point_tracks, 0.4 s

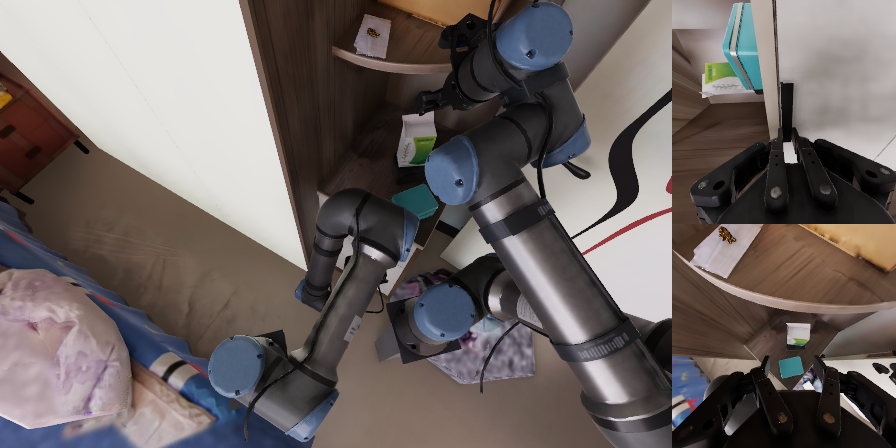R 212 -243 712, -10 -6 99, 98 -19 8, 69. L 88 7 1094, 19 -89 41, 0 42 91, 15. Camera 1648, 0 -42 -91
0: (464.9, 88.6, 0.593)
1: (417.4, 111.1, 0.708)
2: (457.9, 104.1, 0.715)
10: (357.3, 261.1, 1.045)
11: (363.1, 228.3, 1.110)
12: (363.8, 223.8, 1.078)

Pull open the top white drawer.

0: (464.9, 88.6, 0.593)
1: (417.5, 111.1, 0.708)
2: (457.8, 104.2, 0.715)
10: (350.0, 273.4, 1.028)
11: (356.4, 238.5, 1.087)
12: (356.7, 236.0, 1.069)
